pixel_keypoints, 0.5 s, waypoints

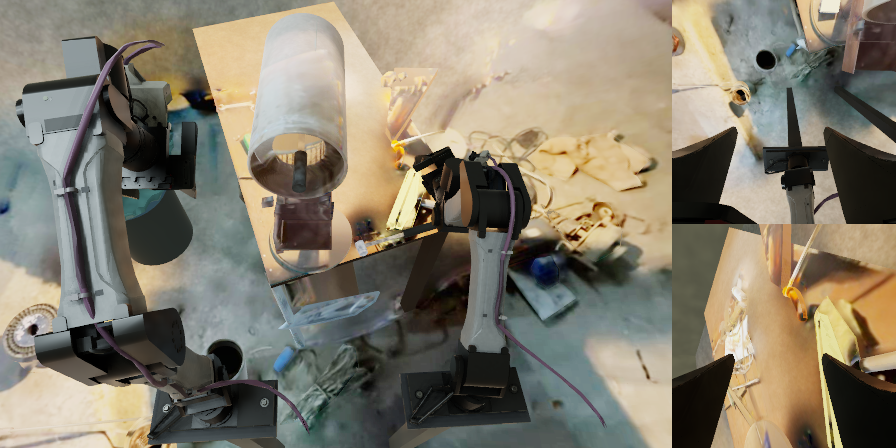R 248 -149 1122, 6 -63 77, 57 66 49, 86. L -272 -55 653, -2 10 99, 100 -1 2, 87. Camera 1020, 1 -54 -84

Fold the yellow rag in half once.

R593457492574400497600440491 L293423500
